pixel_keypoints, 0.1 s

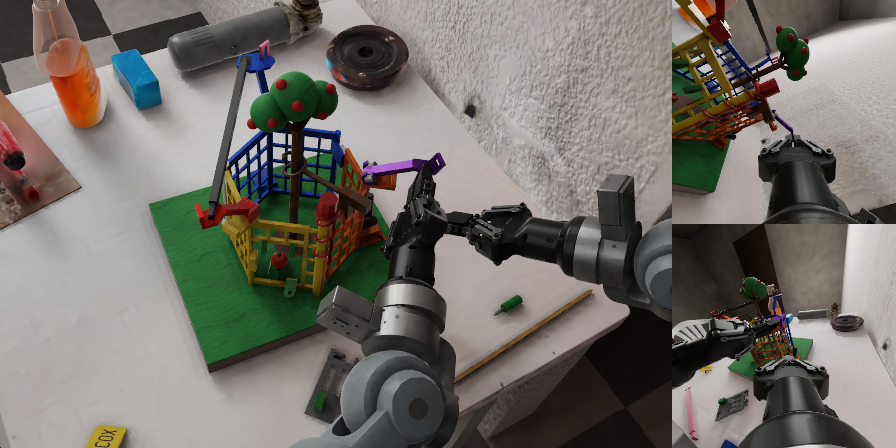R 124 -7 881, -81 -18 56, 57 -48 67, 0. L 104 -64 822, 17 -79 59, 45 -47 -76, 5. Camera 845, 8 -58 -81

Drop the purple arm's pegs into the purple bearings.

R686518500 L579547506594420509583433504
